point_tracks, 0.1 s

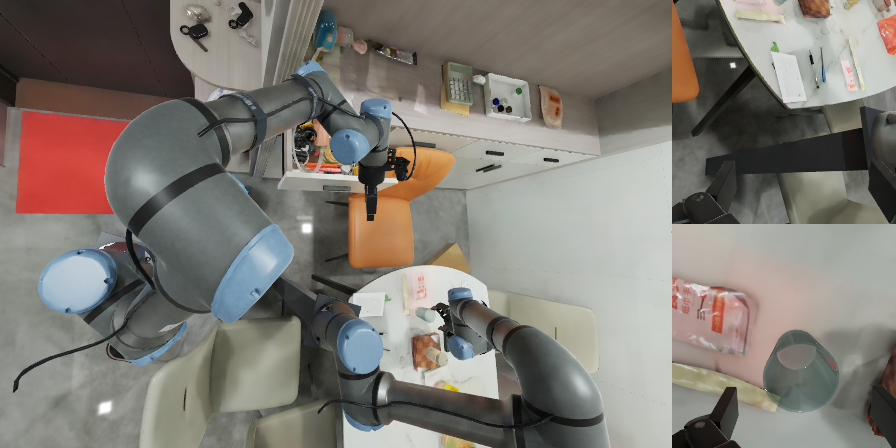R 430 403 1160, -35 9 93, 35 94 4, 87. L 104 -40 834, 3 76 65, -5 65 -75, 88. Camera 1086, 34 -8 -94
0: (456.9, 324.8, 1.048)
1: (431.5, 306.0, 1.158)
2: (439.7, 328.9, 1.163)
10: (371.4, 177.5, 0.756)
11: (370.2, 222.3, 0.794)
12: (368.7, 200.8, 0.875)

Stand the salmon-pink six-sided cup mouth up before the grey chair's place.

10: (377.2, 165.7, 0.762)
11: (366.2, 207.0, 0.825)
12: (373.0, 183.8, 0.889)
